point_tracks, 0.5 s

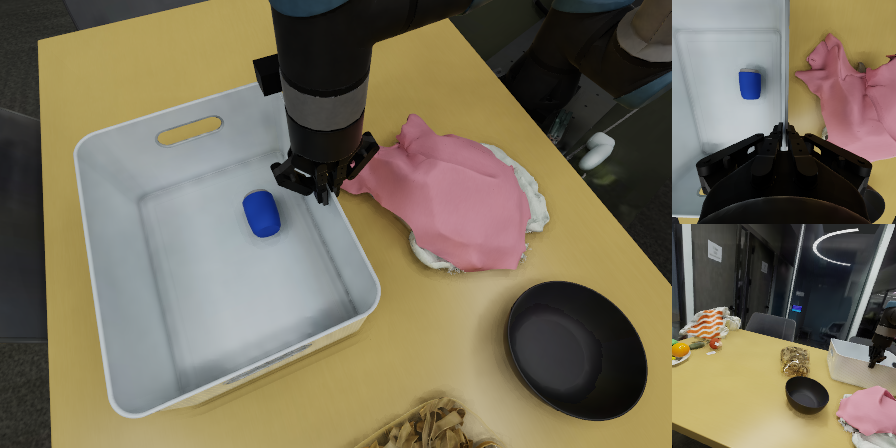R -12 -43 474, -1 46 89, 91 -35 20, 5. Camera 552, 0 -45 -89
0: (325.5, 126.9, 0.367)
1: (317.9, 194.2, 0.472)
2: (335.3, 187.8, 0.476)

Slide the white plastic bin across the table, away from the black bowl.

0: (314.7, 114.7, 0.363)
1: (311.2, 184.7, 0.468)
2: (325.5, 179.6, 0.472)
